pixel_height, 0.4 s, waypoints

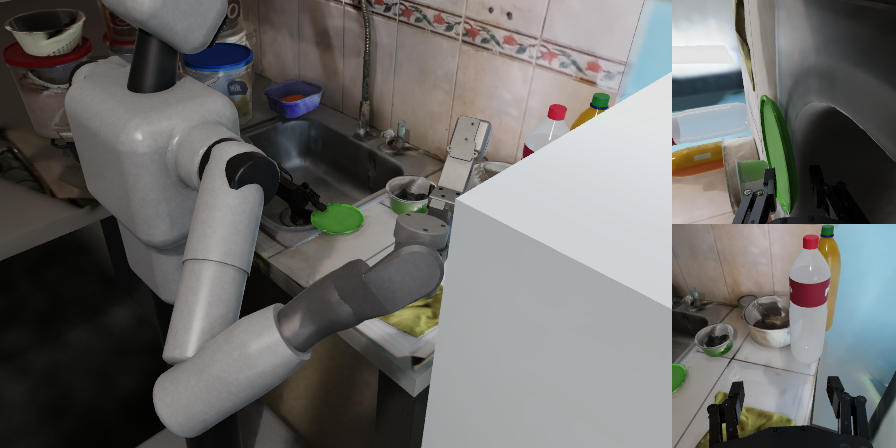R 195 483 741, 42 27 86, 89 2 -45, 72. L -37 788 1144, 78 26 -56, -21 97 15, 30. Camera 949, 0 58 81, 100 0 0

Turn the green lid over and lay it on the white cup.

L319213162500500500470
